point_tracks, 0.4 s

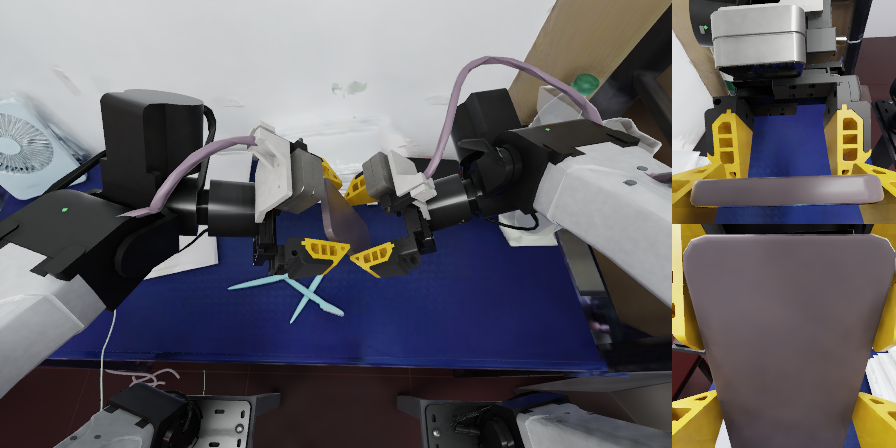R 25 5 393, -91 27 31, -12 -90 43, 74. L -1 -11 353, 94 4 34, 10 91 -39, 75. Camera 544, -1 -45 -89
0: (453.8, 200.7, 0.356)
1: (361.7, 263.4, 0.373)
2: (351.0, 196.3, 0.413)
10: (222.4, 208.6, 0.311)
11: (339.4, 254.3, 0.334)
12: (330.8, 178.9, 0.371)

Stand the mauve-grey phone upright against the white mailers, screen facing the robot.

0: (455.0, 197.4, 0.353)
1: (359.4, 246.1, 0.377)
2: (352.8, 203.8, 0.402)
10: (224.7, 210.7, 0.316)
11: (337.8, 238.3, 0.348)
12: (332.2, 196.5, 0.370)
